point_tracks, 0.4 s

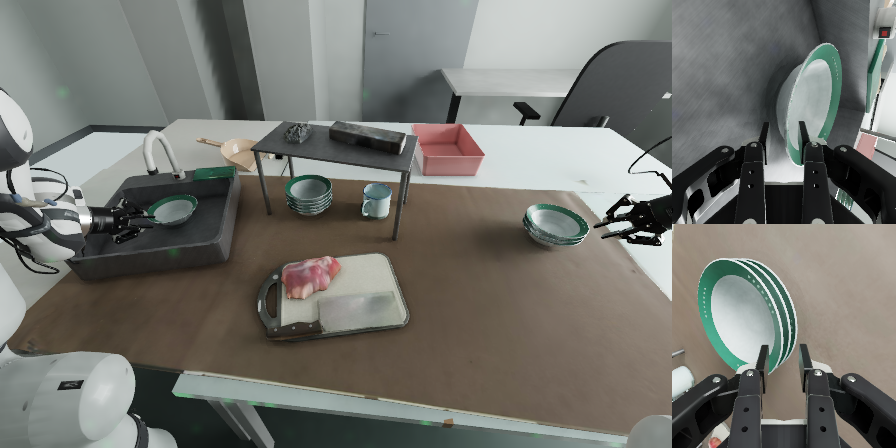R 702 16 755, -32 33 89, 50 85 -14, 29. L -585 -8 901, 44 1 90, 29 -95 -13, 30. Camera 623, -2 -76 -65
0: (664.7, 213.5, 0.648)
1: (597.8, 222.1, 0.758)
2: (609.7, 238.2, 0.751)
10: (104.6, 220.8, 0.794)
11: (150.8, 213.8, 0.898)
12: (147.6, 229.0, 0.905)

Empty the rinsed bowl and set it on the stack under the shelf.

0: (664.6, 213.5, 0.648)
1: (597.8, 222.0, 0.758)
2: (609.8, 238.3, 0.751)
10: (104.9, 221.1, 0.794)
11: (149.9, 217.9, 0.901)
12: (148.7, 224.1, 0.904)
